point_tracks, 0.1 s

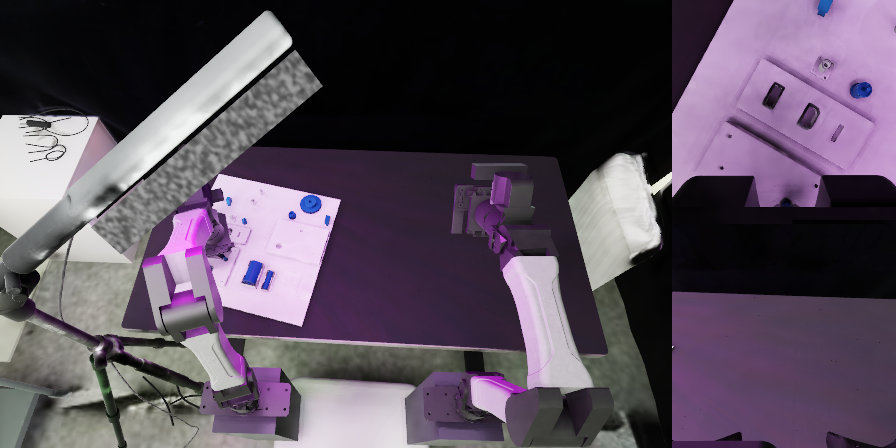R 295 -8 873, 2 -33 94, 100 0 -2, 73. L -295 85 1066, -7 23 97, 96 -24 12, 10. Camera 998, -2 -50 -87
0: (492.3, 240.6, 0.760)
1: (451.2, 220.2, 0.874)
2: (494.7, 220.1, 0.873)
10: (213.6, 248.2, 0.950)
11: (229.5, 254.8, 1.068)
12: (218.3, 257.6, 1.064)

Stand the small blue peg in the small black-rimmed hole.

10: (214.7, 254.4, 0.944)
11: (227.5, 255.3, 1.064)
12: (219.9, 257.2, 1.062)
